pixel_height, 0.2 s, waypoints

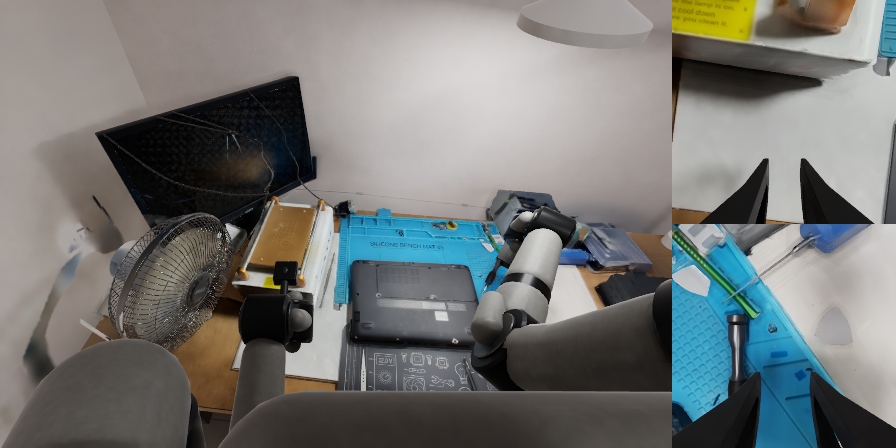R 428 628 471, 27 90 34, 79 0 -61, 31. L -92 615 320, -1 90 44, 100 1 0, 19. Base. Camera 690, 0 72 70, 100 0 0

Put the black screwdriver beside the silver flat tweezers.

R518268062500500500501 L290324075500500500501 B508506500
